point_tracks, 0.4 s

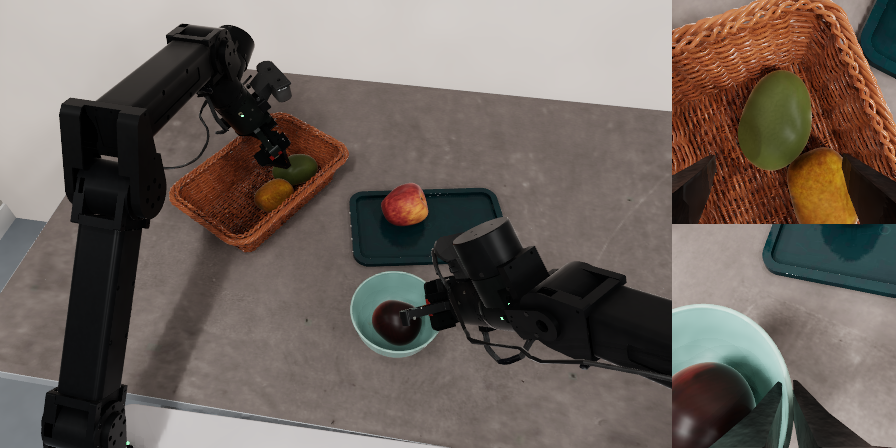R 131 103 708, -33 11 94, 92 -16 35, 6. L -106 -127 912, 40 45 80, 48 64 -60, 74. Camera 722, 0 -63 -78
0: (486.4, 302.8, 0.595)
1: (424.8, 301.9, 0.703)
2: (441.1, 297.9, 0.712)
10: (237.2, 108.1, 0.817)
11: (286.5, 166.6, 0.884)
12: (264.4, 136.6, 0.941)

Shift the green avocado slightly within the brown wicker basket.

0: (486.5, 302.9, 0.595)
1: (426.7, 301.5, 0.704)
2: (439.4, 298.4, 0.711)
10: (248.8, 123.1, 0.852)
11: (295.5, 178.4, 0.919)
12: (275.7, 147.4, 0.976)
